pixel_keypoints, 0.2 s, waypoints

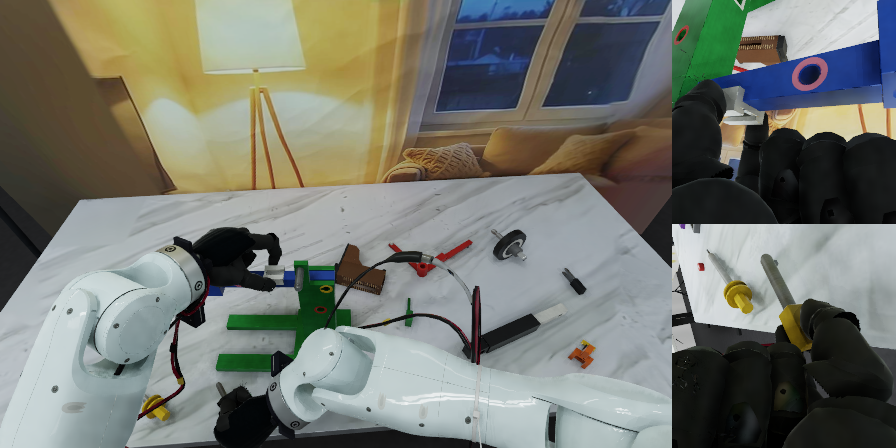R -172 322 613, -29 43 85, 82 -34 46, 13, tips 20 -134 198, 28 -140 193, -1 -111 118, 8 -116 107, 22 -114 97. L -107 82 593, 70 50 50, -2 -69 72, 26, tips -13 137 198, -3 162 190, -10 125 107, -2 127 93, 8 125 80. Camera 704, -2 -72 -70

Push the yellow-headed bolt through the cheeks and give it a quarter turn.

R422768479401772479412764472t500500500i500500500 L371522500436567484435582516t499500500i500501500
